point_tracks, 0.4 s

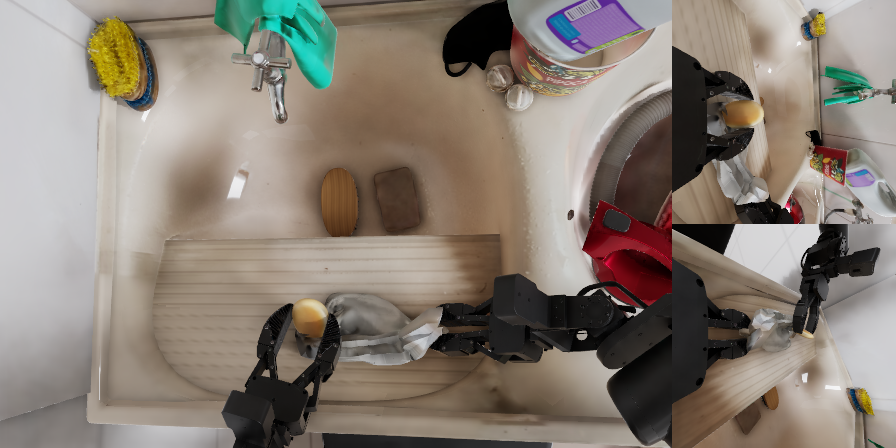R 132 152 845, -75 15 65, 15 -91 39, 13. L -37 133 839, 30 -78 55, 95 20 -24, 54. Camera 850, -16 -10 -98
0: (508.0, 327.6, 0.767)
1: (428.1, 342.5, 0.838)
2: (430.3, 319.5, 0.851)
10: (280.2, 398.2, 0.773)
11: (335.0, 324.6, 0.831)
12: (285.6, 312.2, 0.848)

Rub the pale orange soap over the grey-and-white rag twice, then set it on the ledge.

0: (507.8, 327.7, 0.767)
1: (428.3, 339.3, 0.840)
2: (429.9, 322.7, 0.850)
10: (280.1, 398.1, 0.773)
11: (321.1, 321.0, 0.835)
12: (299.0, 315.5, 0.843)
